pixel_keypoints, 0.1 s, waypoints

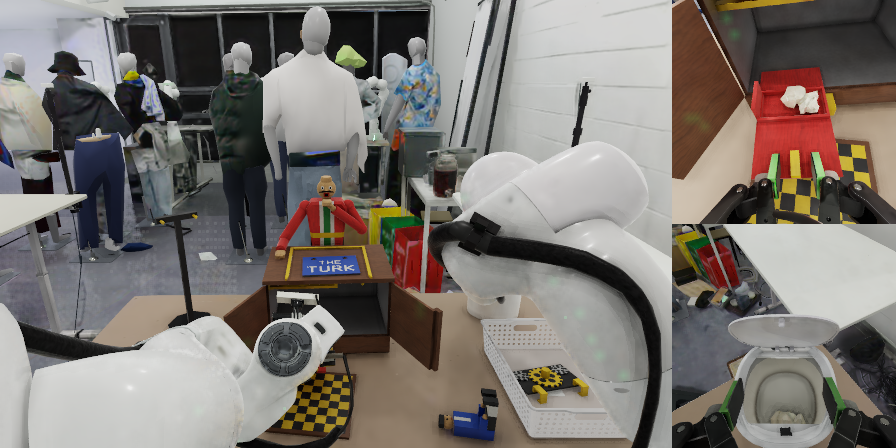R 425 78 1122, 42 30 86, 87 16 -48, 83. L -71 280 864, -2 35 94, 100 -2 3, 33. Camera 623, -1 -94 -33

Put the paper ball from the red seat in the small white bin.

R656526500640539501683551498 L460699478476705481453706481
